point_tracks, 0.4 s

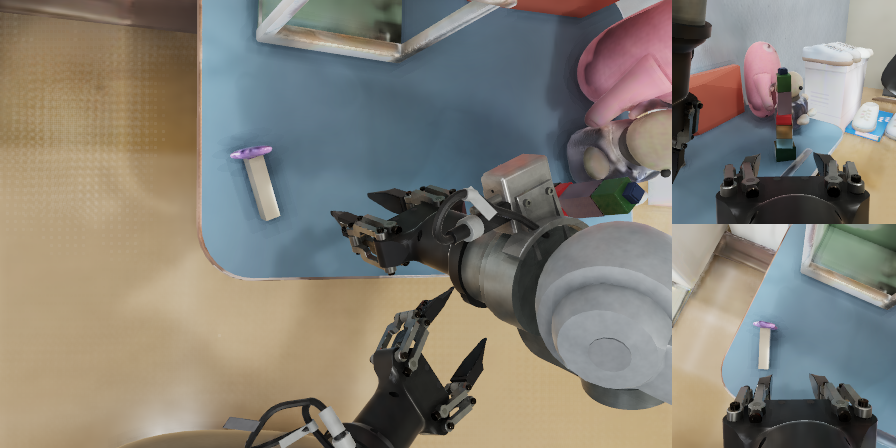R 20 -17 646, -51 -22 83, 82 -41 39, 42. L 124 93 651, 57 -52 64, 54 82 19, 61. Camera 716, 39 -5 -92
0: (435.4, 236.4, 0.546)
1: (329.9, 220.1, 0.633)
2: (382.4, 194.0, 0.658)
10: (401.7, 405.9, 0.575)
11: (484.8, 352.9, 0.659)
12: (442.6, 286.4, 0.643)

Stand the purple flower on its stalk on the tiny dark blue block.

0: (378.4, 215.1, 0.553)
1: (286.2, 207.1, 0.645)
2: (341.0, 184.2, 0.669)
10: (401.5, 405.7, 0.575)
11: (485.0, 353.3, 0.659)
12: (442.3, 285.9, 0.643)
